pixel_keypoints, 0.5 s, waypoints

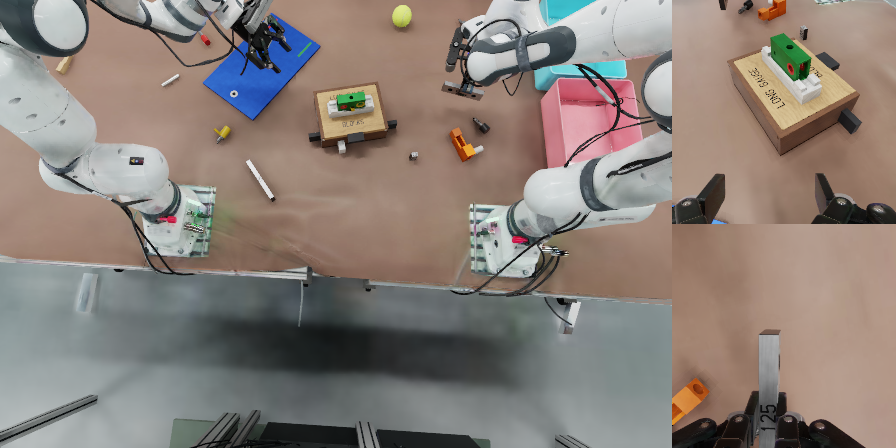R 400 -423 1046, 3 21 98, 30 -93 19, 14. L -159 -491 1004, 64 40 66, -36 91 -21, 73. Camera 1035, 0 -22 -98

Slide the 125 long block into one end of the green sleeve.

R609254470596298475597290473 L416211500441278499455237501
